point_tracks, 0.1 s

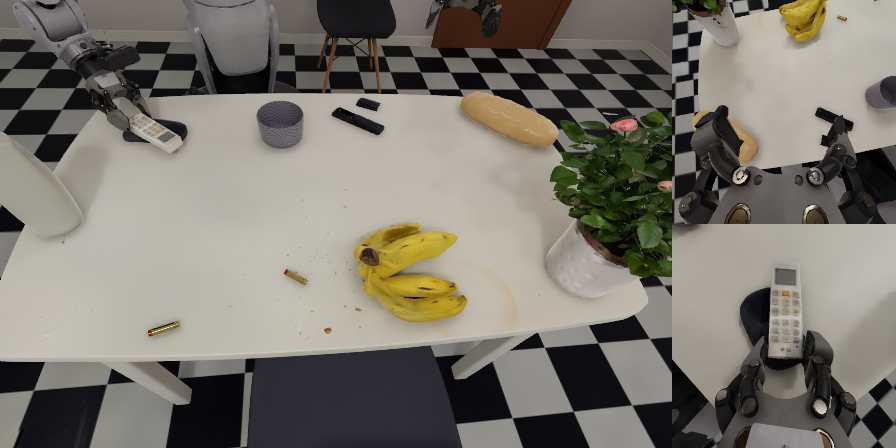R -449 -233 775, 56 77 29, -54 61 -57, 50. L 254 -394 704, -12 99 -2, -99 -12 1, 121. Camera 541, 6 -60 -80
0: (97.2, 73.3, 0.740)
1: (150.9, 114.5, 0.795)
2: (123.8, 128.0, 0.755)
10: (466.2, -24.3, 0.706)
11: (425.5, 28.8, 0.705)
12: (493.4, 36.9, 0.704)

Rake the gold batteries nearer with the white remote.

0: (93.6, 66.5, 0.728)
1: (140.4, 112.6, 0.771)
2: (129.4, 118.0, 0.755)
